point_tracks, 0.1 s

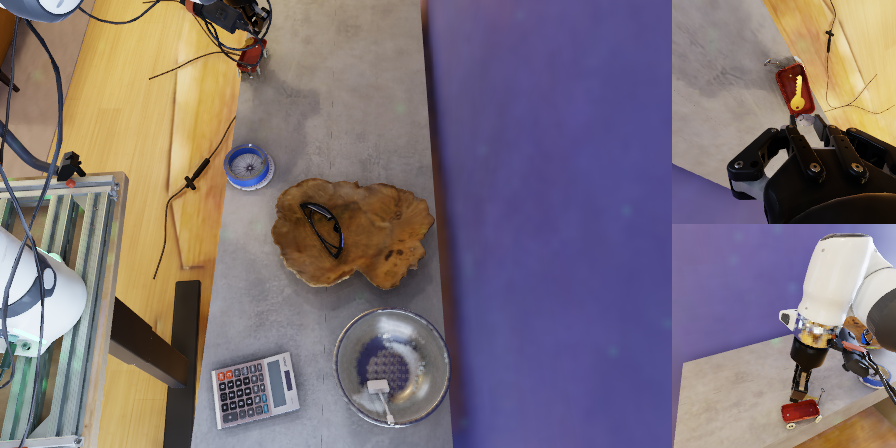R -194 -448 1165, 7 26 96, -81 -54 21, 32. Camera 937, 0 -45 -89
0: (237.6, -9.6, 1.049)
1: (260.0, 32.7, 1.159)
2: (242.1, 22.0, 1.170)

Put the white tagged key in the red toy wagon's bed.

0: (238.7, -9.6, 1.052)
1: (255.1, 29.2, 1.166)
2: (248.1, 25.0, 1.170)
